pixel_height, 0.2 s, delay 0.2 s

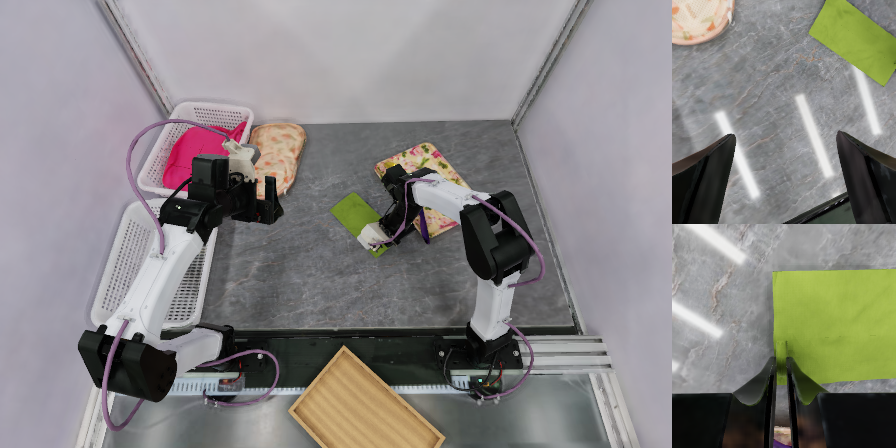R 131 923 461, -31 93 -19, -64 -6 76, 8. L -189 728 453, 37 68 63, 92 -21 -32, 85. Camera 940, -2 87 49, 100 3 0

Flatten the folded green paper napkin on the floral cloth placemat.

R396246004494500494492 L263207212
